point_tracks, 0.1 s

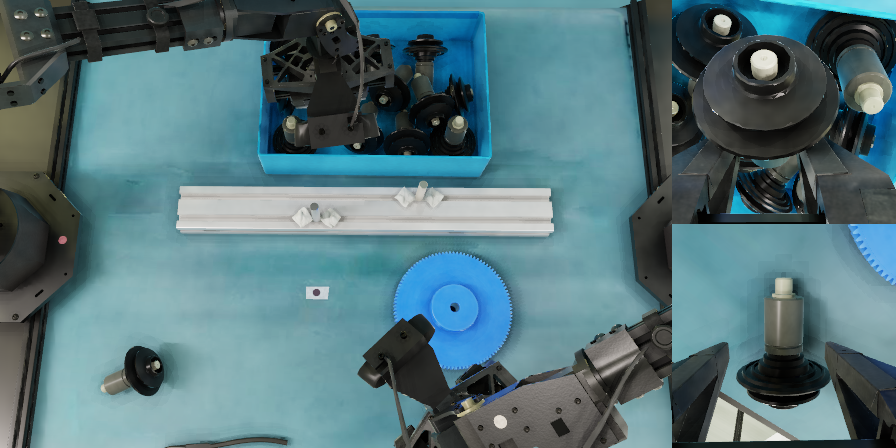R 128 232 698, 2 28 96, 74 -65 18, 55. L -7 -159 780, 4 26 96, -99 12 1, 24. Camera 801, -2 -27 -96
0: (466.9, 429.6, 0.583)
1: (423.8, 448.2, 0.691)
2: (469.7, 402.0, 0.705)
10: (325.7, 50.6, 0.664)
11: (314.1, 103.0, 0.780)
12: (347.8, 98.7, 0.780)

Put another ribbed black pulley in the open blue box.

0: (463.3, 426.9, 0.617)
1: (423.5, 445.0, 0.725)
2: (467.8, 400.7, 0.738)
10: (326.8, 64.9, 0.694)
11: (322.1, 112.9, 0.809)
12: (336.9, 111.2, 0.809)
